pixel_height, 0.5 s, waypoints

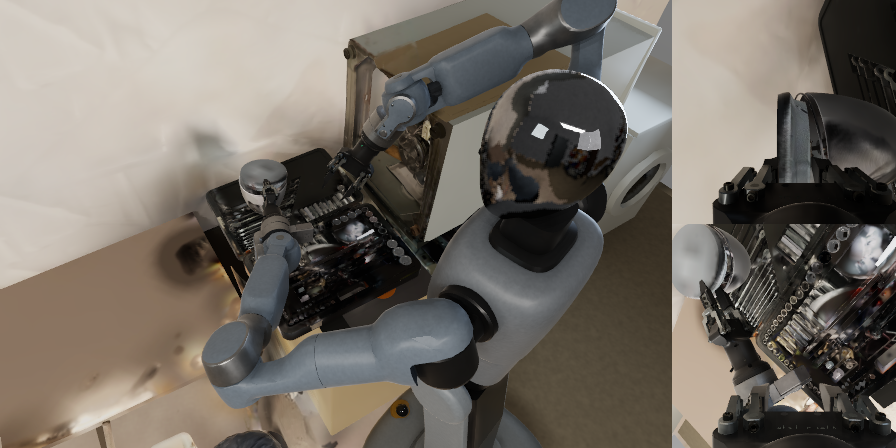R -9 797 811, -51 86 -3, 81 47 -34, 49. L -201 935 977, -24 15 96, -8 98 -18, 31. Camera 1133, 0 75 66, 100 0 0

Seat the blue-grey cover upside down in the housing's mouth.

R333192337500500500501 L266186201501500501515
